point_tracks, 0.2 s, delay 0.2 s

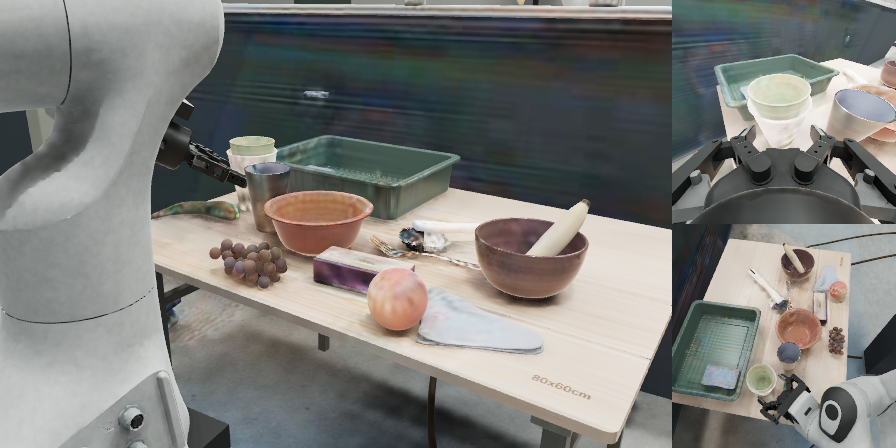R -176 -87 1089, 80 36 47, 38 31 -87, 85. Camera 363, 0 -94 -35
0: (176.1, 147.4, 1.032)
1: (231.5, 168.6, 1.135)
2: (245.3, 182.6, 1.043)

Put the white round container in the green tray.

0: (186.2, 152.5, 1.044)
1: (239.0, 172.7, 1.149)
2: (254.6, 187.3, 1.058)
